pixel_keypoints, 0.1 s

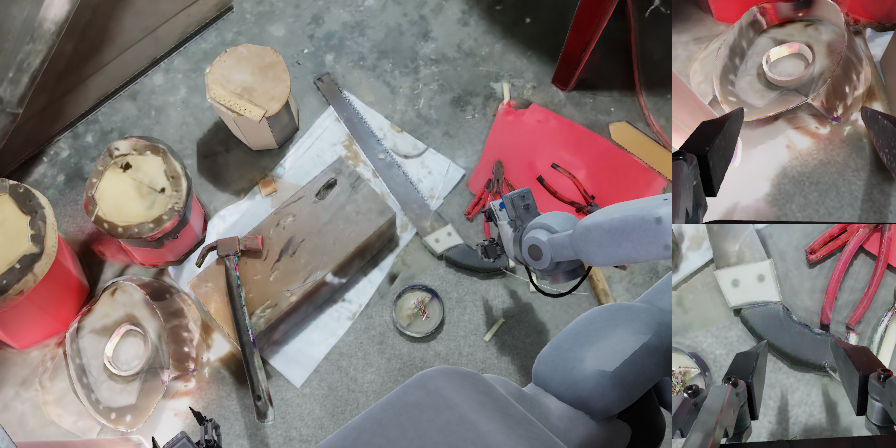R 293 39 1391, -12 4 99, 93 -34 13, 43. L -271 334 1212, -51 -38 77, 77 -61 21, 74. Camera 1452, 0 -33 -95

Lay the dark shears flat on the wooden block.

R693526514656534513682518512 L365862500362770500315828500
